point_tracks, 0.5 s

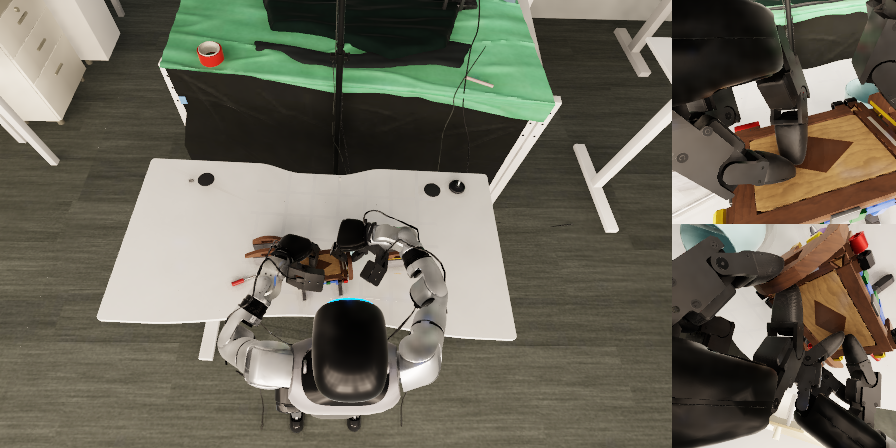R 34 90 1071, -6 48 87, -100 -1 -6, 10, tips 4 74 129, 3 92 123, -44 44 62. L -72 117 1081, 17 51 84, -57 75 -34, 0, tips 19 -79 125, 19 -80 127, -33 -36 59. Camera 1129, 2 -50 -87
0: (352.4, 237.0, 0.966)
1: (353.9, 257.1, 1.072)
2: (342.9, 257.0, 1.070)
3: (0.004, 0.074, 0.129)
4: (0.003, 0.092, 0.123)
5: (-0.044, 0.044, 0.062)
10: (299.2, 246.3, 0.979)
11: (307.8, 269.3, 1.077)
12: (312.1, 263.6, 1.084)
13: (0.019, -0.079, 0.125)
14: (0.019, -0.080, 0.127)
15: (-0.033, -0.036, 0.059)

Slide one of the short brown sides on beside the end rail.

0: (352.1, 238.4, 0.964)
1: (352.3, 258.4, 1.069)
2: (344.9, 258.4, 1.068)
3: (0.004, 0.074, 0.128)
10: (299.5, 246.7, 0.983)
11: (307.4, 270.8, 1.079)
12: (311.7, 265.2, 1.086)
13: (0.019, -0.080, 0.124)
14: (0.019, -0.081, 0.127)
